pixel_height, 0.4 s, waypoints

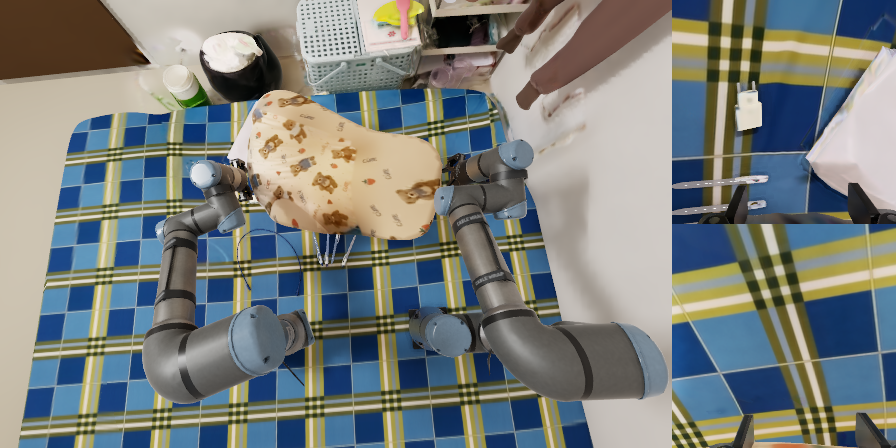R 322 976 369, -31 94 13, -15 9 -98, 71. L -354 989 384, 4 95 30, -18 -28 94, 71. Camera 1144, -4 97 22, 100 4 0

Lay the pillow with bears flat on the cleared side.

R423173167494491500499 L235187154495492499499
